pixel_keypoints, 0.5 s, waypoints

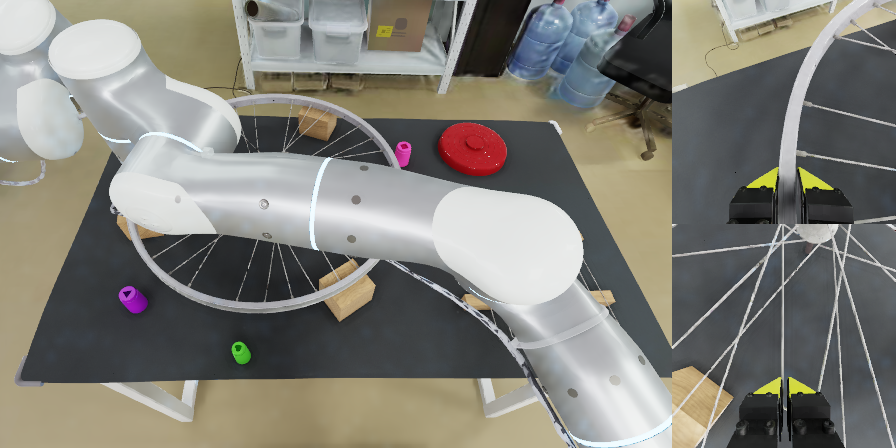R -283 -12 756, -1 53 85, 75 56 -34, 4. L -404 -180 877, 9 27 96, 93 33 -18, 14. Camera 722, 4 -56 -83

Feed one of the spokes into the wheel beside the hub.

R351424531368477526373484529 L291340500327384501320379498
